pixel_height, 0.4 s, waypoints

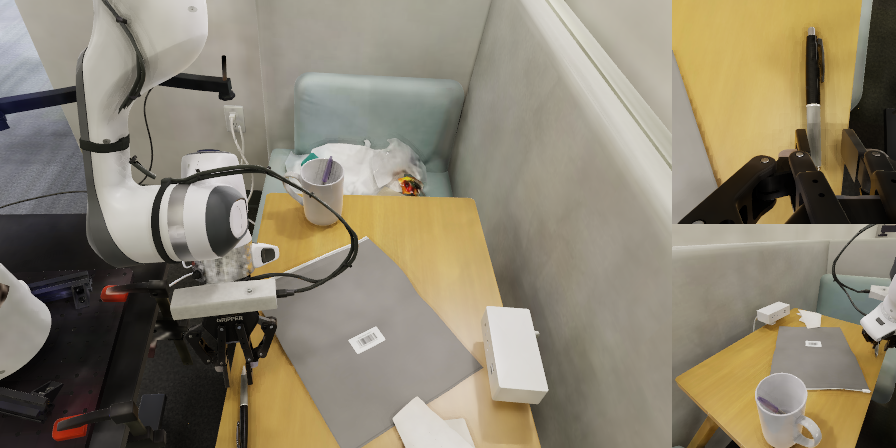R -151 681 345, 7 85 -52, -99 0 -14, 30. Camera 713, 0 71 71, 100 0 0

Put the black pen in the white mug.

R242378021500500500499
